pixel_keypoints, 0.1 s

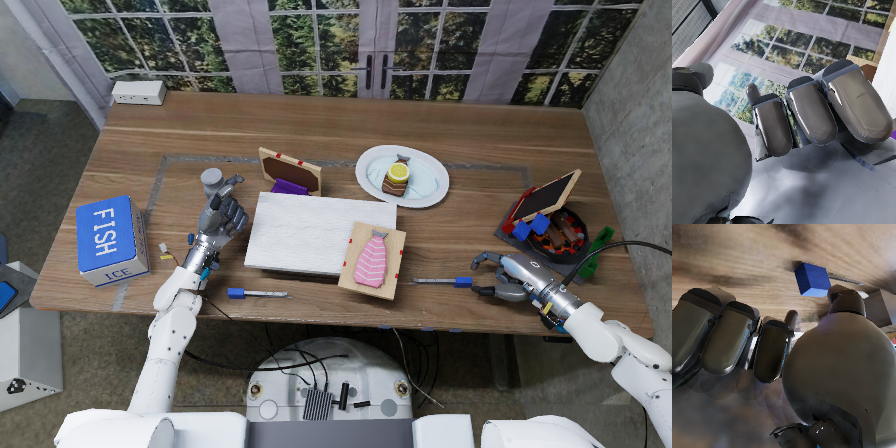R 329 128 1017, -64 29 71, -17 85 -50, 40, tips -59 -135 237, -57 -185 237, -25 -143 134, -4 -144 128, 9 -151 122. L -213 -81 927, 71 -47 -52, 30 -46 84, 36, tips -84 136 223, -82 179 223, -40 140 131, -21 144 128, -4 149 121. Camera 986, 1 -50 -86

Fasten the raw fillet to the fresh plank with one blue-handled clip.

R680568511633565512633603509t500500500i500500500 L370484500408435503394452497t500500500i500500500r500500500l500500500
